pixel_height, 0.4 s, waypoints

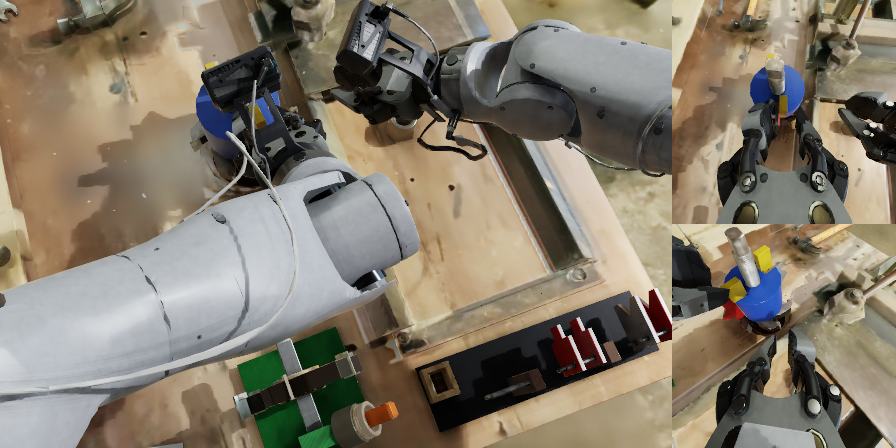R 5 672 400, -83 50 27, 30 0 95, 15. L -80 641 335, -37 58 73, 89 -2 46, 27. Camera 798, 0 95 32, 100 0 0

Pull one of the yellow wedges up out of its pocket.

R340087126500500500501 L259117145500498502473
